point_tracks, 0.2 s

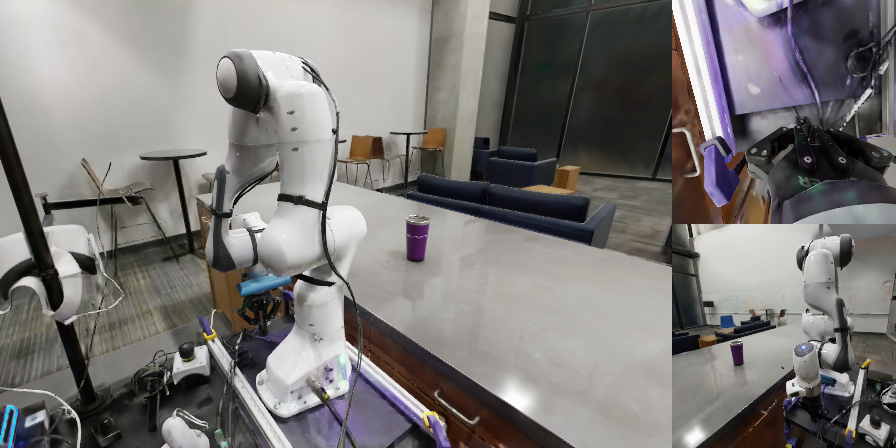R -213 312 952, 12 98 14, -88 17 -43, 11. Camera 618, -2 -94 -34
0: (256.9, 291.4, 0.935)
1: (268.4, 328.8, 0.958)
2: (258.0, 332.1, 0.945)

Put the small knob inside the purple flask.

0: (256.2, 286.2, 0.933)
1: (265.8, 324.5, 0.954)
2: (259.1, 326.6, 0.945)
